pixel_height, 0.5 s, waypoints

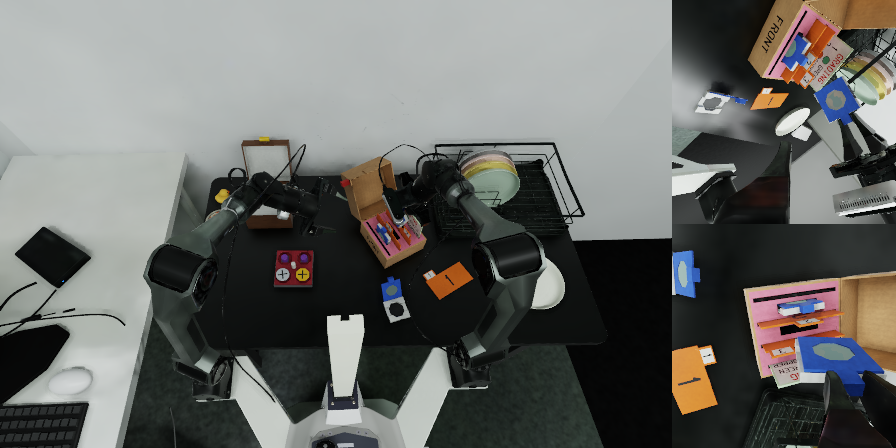R 175 848 551, -17 96 21, -36 -26 90, 16. L -9 797 504, 75 65 13, 35 -55 76, 77. Camera 1078, -1 86 51, 100 1 0

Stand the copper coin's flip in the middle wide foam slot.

R399211184492483487484 L324215266502500505501
